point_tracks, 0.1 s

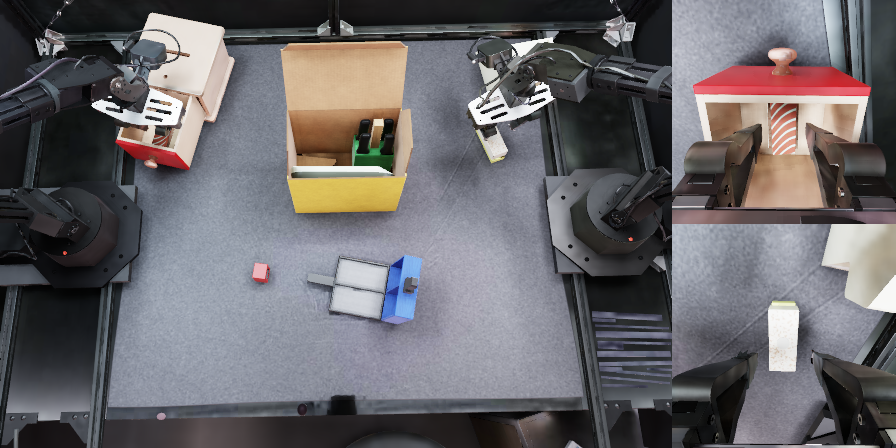R 304 -176 1036, 2 28 96, 93 -35 8, 49. L -337 -179 1039, 4 18 98, -97 -21 8, 39. Camera 1010, -1 -29 -96
0: (517.1, 97.8, 0.921)
1: (481.5, 136.1, 1.033)
2: (515.0, 123.8, 1.039)
10: (131.0, 103.6, 0.921)
11: (141.7, 125.7, 1.041)
12: (171.6, 131.9, 1.037)

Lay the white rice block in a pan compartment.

0: (516.3, 99.6, 0.926)
1: (480.9, 137.6, 1.038)
2: (514.4, 125.2, 1.044)
10: (131.0, 103.5, 0.921)
11: (141.5, 125.5, 1.041)
12: (172.0, 131.8, 1.037)
